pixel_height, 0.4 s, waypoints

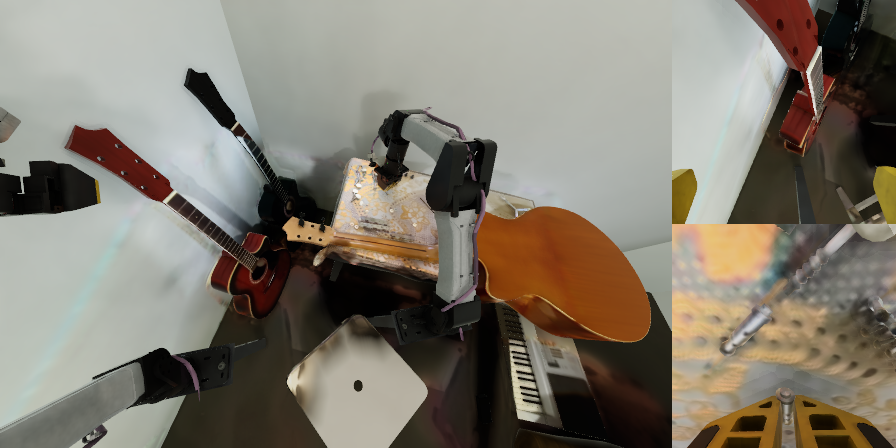R 234 542 442, 8 99 -15, 87 1 49, 5. L -395 258 159, -10 89 45, 98 2 17, 94. Camera 567, 8 88 46, 100 -9 0

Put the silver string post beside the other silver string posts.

R384189018500500499495 L048197309500500500501
